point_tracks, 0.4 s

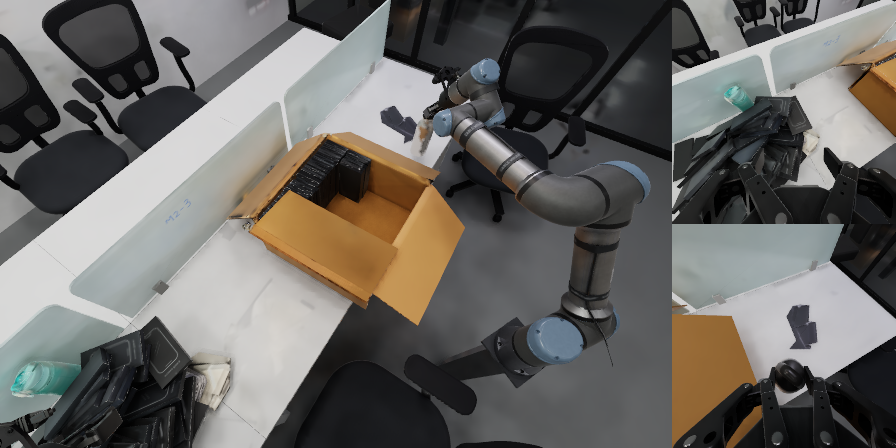R 369 -433 1215, -25 6 97, 86 -44 25, 46. L -458 372 575, -23 7 97, 87 -43 24, 88. Camera 1107, 0 -50 -87
0: (448.7, 99.9, 1.099)
1: (423.5, 116.5, 1.207)
2: (436.8, 110.6, 1.224)
10: (45.3, 469.9, 0.459)
11: (119.2, 408.1, 0.588)
12: (57.6, 441.8, 0.562)

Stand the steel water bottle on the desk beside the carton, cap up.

0: (450.1, 102.3, 1.125)
1: (429.4, 116.5, 1.238)
2: (434.7, 114.2, 1.244)
